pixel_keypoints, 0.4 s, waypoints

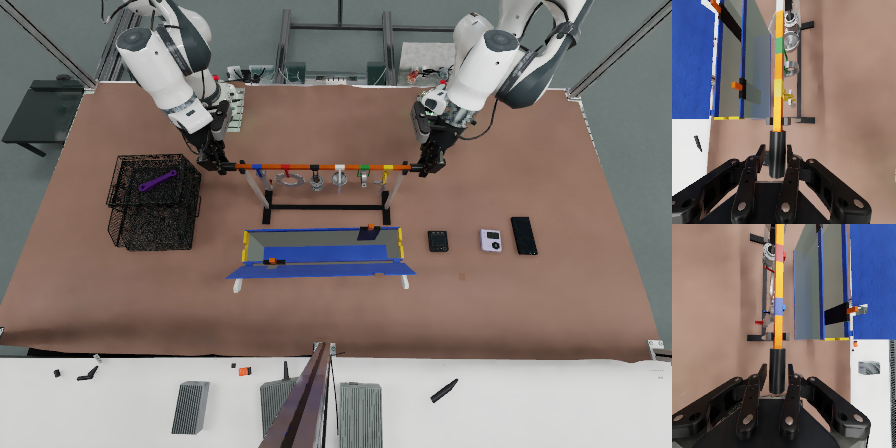R -338 -172 813, 16 54 83, 0 84 -55, 37. L 259 -165 813, -18 55 82, 0 -83 56, 38. Camera 1050, 0 -31 -95

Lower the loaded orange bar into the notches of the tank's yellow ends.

R367369506391405508386428502 L605371505584407507587431502
